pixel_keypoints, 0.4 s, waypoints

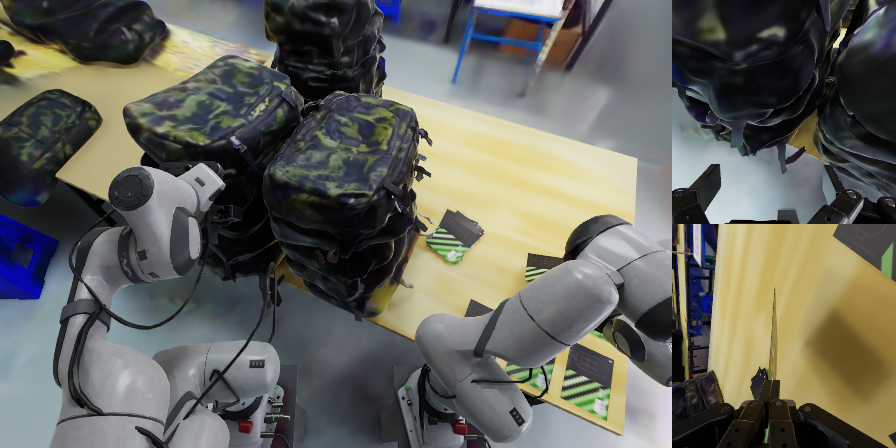R 740 209 1127, -9 -39 92, 7 92 39, 3. L -286 -15 872, 4 10 99, 100 -2 -4, 88. Camera 1250, -1 -53 -85

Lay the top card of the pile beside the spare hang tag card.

R759667555732628551732633548 L362481500406490500360492500
